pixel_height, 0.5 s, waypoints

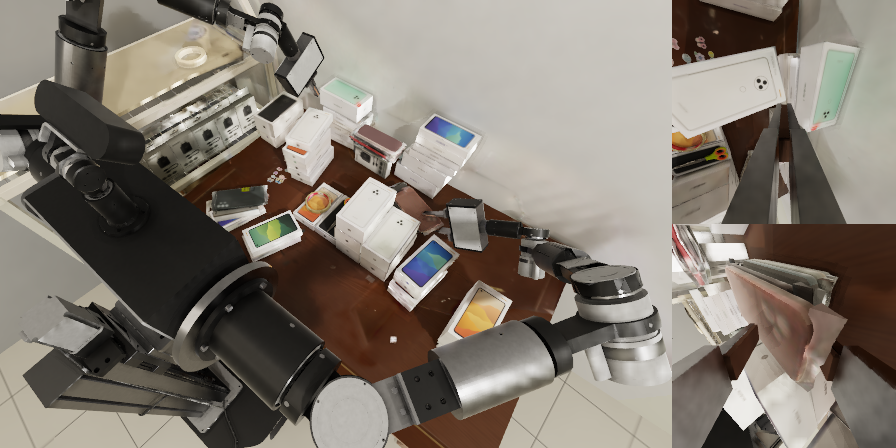R 288 828 536, -66 58 48, 30 79 -54, 44. L -63 636 896, 30 90 30, 55 -42 72, 0. Camera 918, 0 85 53, 100 0 0

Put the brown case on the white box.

R431206150500501500477 L316092283500500500500
